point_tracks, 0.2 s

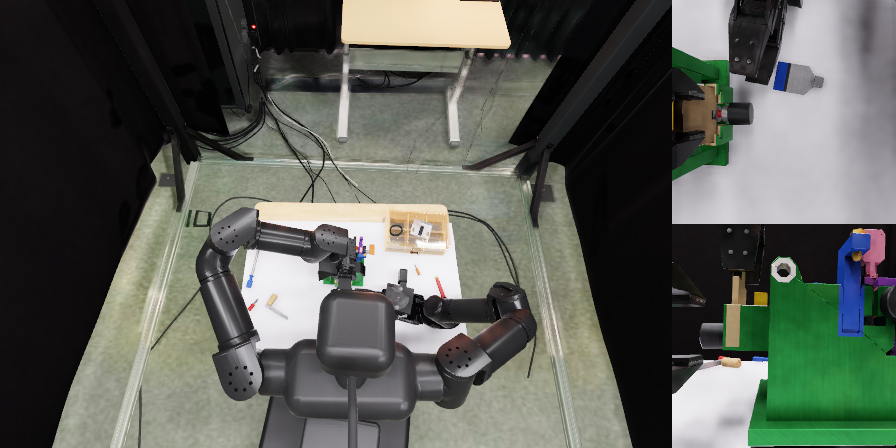R 72 245 1298, -97 -21 10, -1 45 89, 35. L 26 179 1257, -1 45 89, -100 -6 2, 23. Camera 1337, 1 -46 -89
0: (390.9, 302.7, 1.286)
1: (357.1, 292.5, 1.273)
2: (356.2, 297.0, 1.322)
10: (344.8, 264.7, 1.150)
11: (337.2, 277.1, 1.257)
12: (350.2, 277.9, 1.256)

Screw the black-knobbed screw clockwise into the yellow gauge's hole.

0: (390.8, 302.8, 1.286)
1: (357.1, 292.5, 1.273)
2: (356.2, 297.1, 1.323)
10: (345.0, 265.2, 1.153)
11: (341.0, 277.7, 1.260)
12: (346.9, 278.0, 1.260)
